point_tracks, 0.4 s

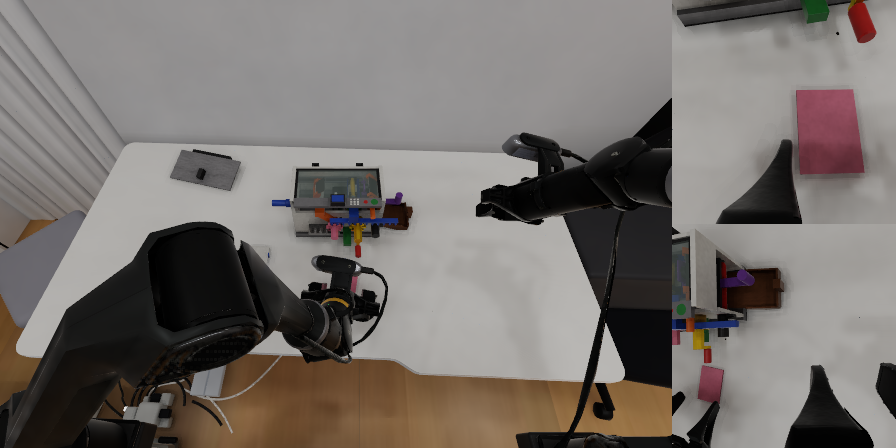R 280 -23 587, -25 16 96, 96 14 23, 39. L 16 138 675, 12 -8 99, 98 15 -10, 74. Camera 684, 0 -54 -84
0: (551.9, 194.9, 0.472)
1: (478.7, 208.7, 0.580)
2: (507.0, 213.7, 0.593)
10: (337.0, 311.5, 0.556)
11: (366.4, 295.2, 0.670)
12: (321.4, 287.3, 0.680)

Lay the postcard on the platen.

0: (552.0, 194.9, 0.472)
1: (479.0, 208.7, 0.580)
2: (506.9, 213.7, 0.593)
10: (336.6, 309.4, 0.556)
11: (365.9, 291.8, 0.670)
12: (320.6, 284.2, 0.679)
